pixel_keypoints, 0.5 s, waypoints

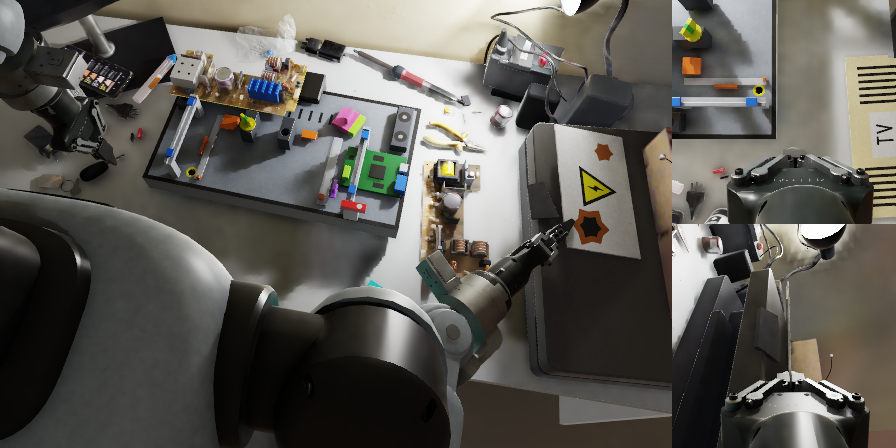R 346 -1 758, 77 -52 38, 20 -37 -91, 3. L -361 -101 823, 15 42 89, -22 89 -39, 0. Camera 865, 0 -40 -92

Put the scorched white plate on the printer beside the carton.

R680564502722505511738492493 L233340500277416500282400500
